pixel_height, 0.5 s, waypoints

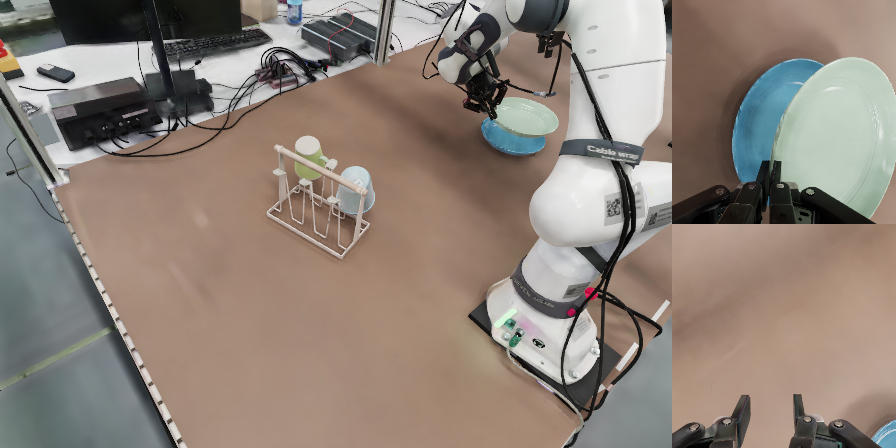R 744 592 1352, 21 97 -9, 13 -12 -98, 40. L 522 673 1079, 59 81 -3, 80 -59 -7, 5. Camera 762, 5 74 67, 100 -7 0

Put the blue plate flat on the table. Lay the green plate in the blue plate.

R588038198527498509501 L489115085499502503495
